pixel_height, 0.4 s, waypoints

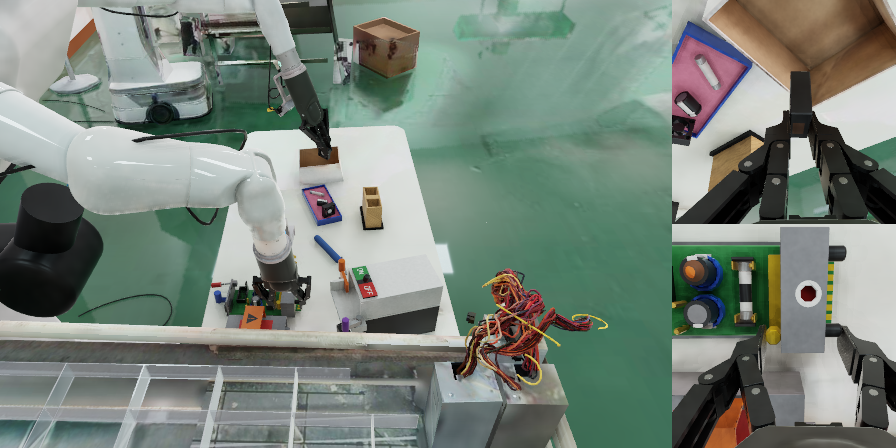R -114 838 725, 4 97 26, 100 -3 -3, 54. L -34 761 1252, 36 92 -16, 55 -7 83, 14. Camera 876, -1 64 77, 100 1 0

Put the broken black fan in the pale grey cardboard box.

R288304037500500500488 L329146111504493499486
